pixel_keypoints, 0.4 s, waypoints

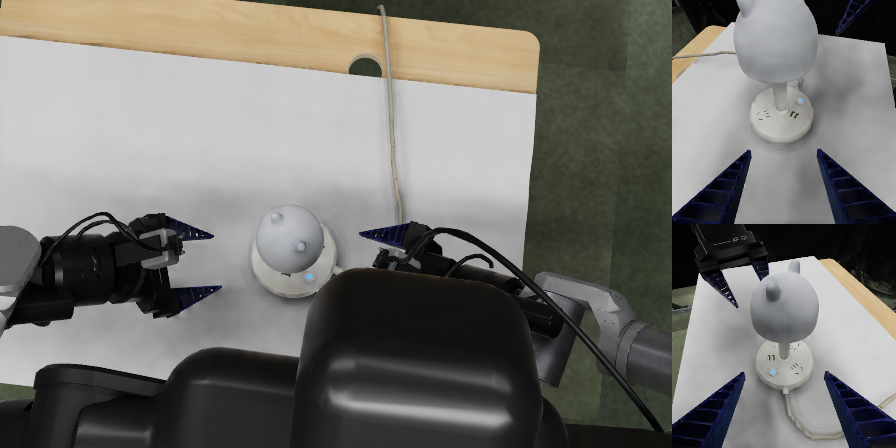R 23 53 1429, -81 -24 54, 37 -91 16, 82. L -165 50 1466, 83 -5 56, 17 97 -18, 67. Camera 1586, 0 -17 -99

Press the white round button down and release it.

done
